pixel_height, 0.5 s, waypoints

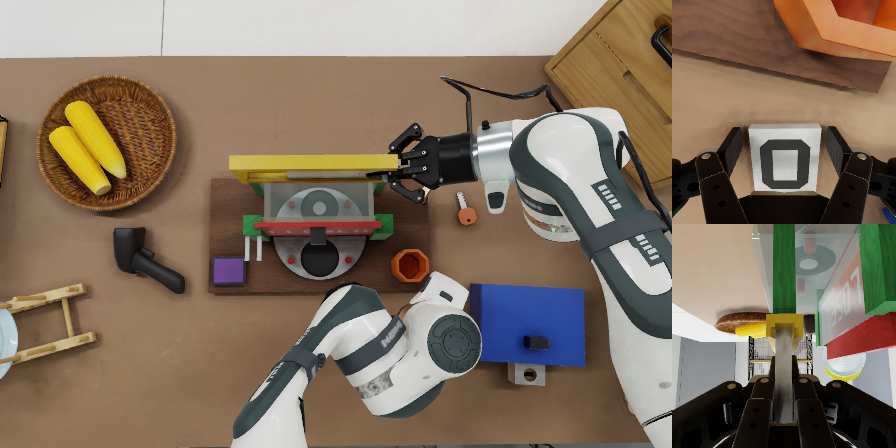R 56 695 181, -89 45 -2, 2 0 -100, 11. L 127 875 -74, -3 100 0, 97 3 22, 77. Camera 870, -1 99 13, 100 1 0

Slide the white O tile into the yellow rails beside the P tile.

R375170175500500500539 L404318000500500500444
